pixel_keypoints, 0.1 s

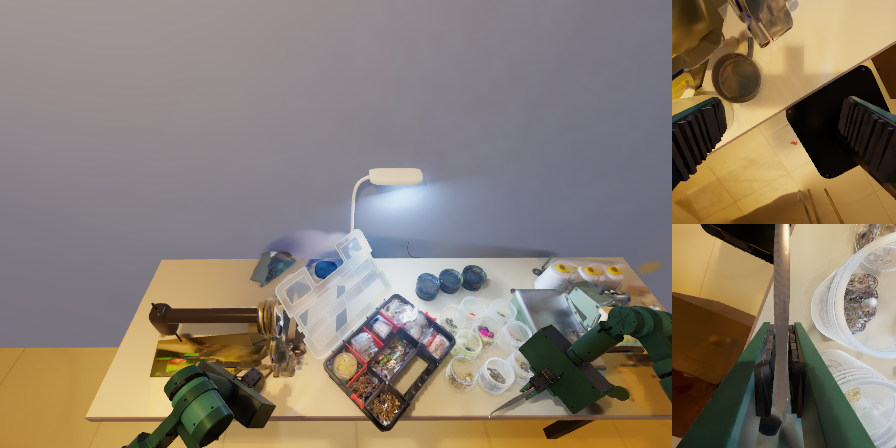R 462 401 765, -22 76 61, -39 -64 66, 9. L -182 391 716, 14 53 84, 86 36 -37, 80. Base. Camera 899, -1 -71 -71

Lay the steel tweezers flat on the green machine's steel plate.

R729712485697755492691741487 L398753500437779500403742500
